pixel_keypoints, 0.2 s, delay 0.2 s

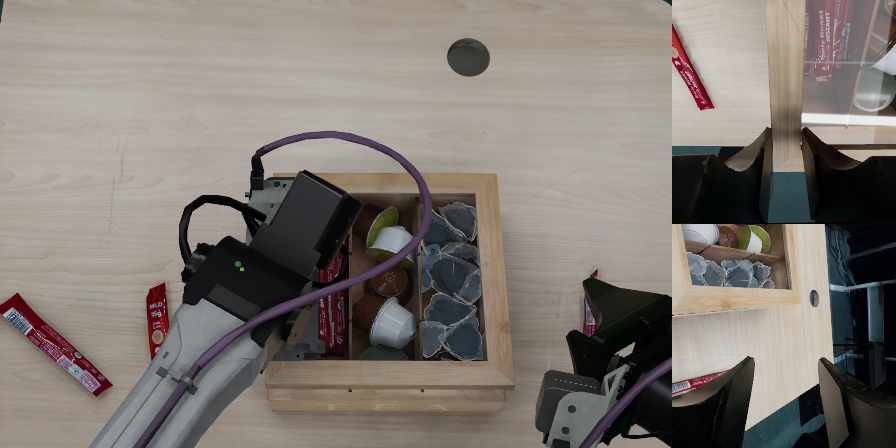R 214 81 876, -65 -44 62, 12 -86 -49, 52. L -53 107 943, -1 8 100, 100 1 1, 24. Camera 1058, 0 -32 -95

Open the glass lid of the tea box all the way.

R852740517726684512734598510 L428620460449653461427652462
